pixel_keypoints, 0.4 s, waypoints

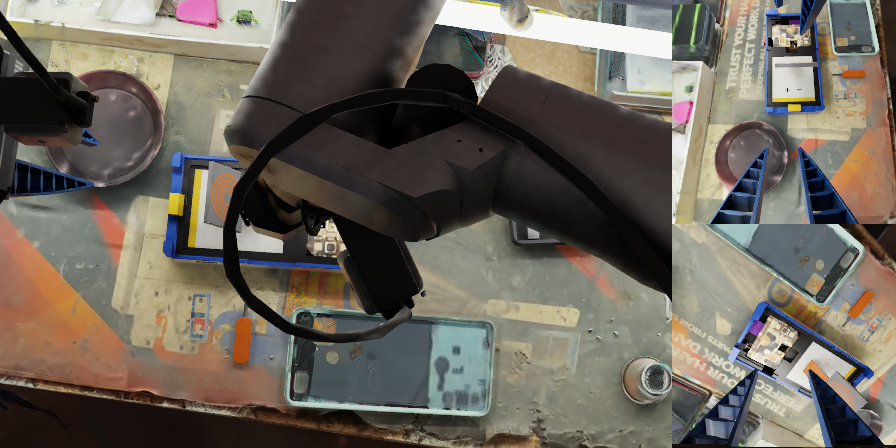R -16 -23 732, -4 19 98, -88 47 -12, 52. L -196 -48 726, 57 20 79, -7 98 -20, 29. Camera 789, 0 -19 -98

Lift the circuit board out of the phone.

R503407535551471522455460536 L120338500240456499248356501
